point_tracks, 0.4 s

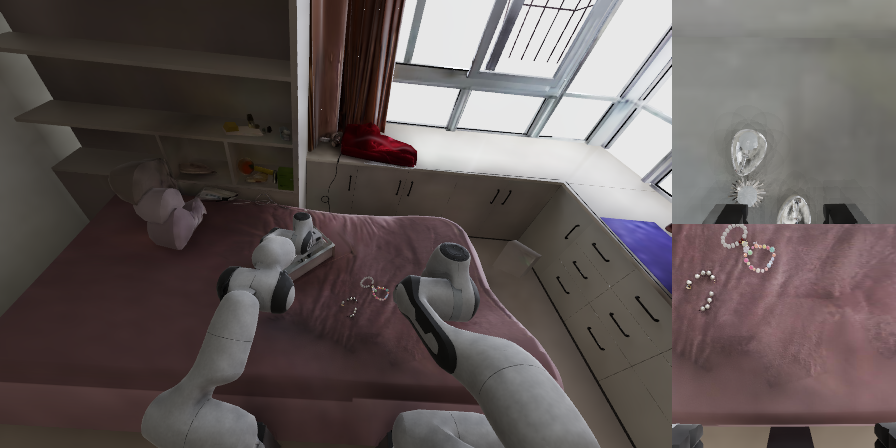R 269 256 874, -4 68 73, 100 7 0, 78. L -152 167 1382, -3 71 71, 76 -44 48, 36. Camera 1148, 3 -71 -71
0: (434.0, 286.3, 0.786)
1: (406.8, 305.2, 0.874)
2: (438.1, 307.3, 0.874)
10: (303.9, 241.7, 1.297)
11: (309.7, 255.1, 1.395)
12: (300.4, 260.7, 1.369)

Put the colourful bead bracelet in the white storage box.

10: (304.4, 234.7, 1.257)
11: (310.2, 249.0, 1.355)
12: (300.7, 254.8, 1.328)
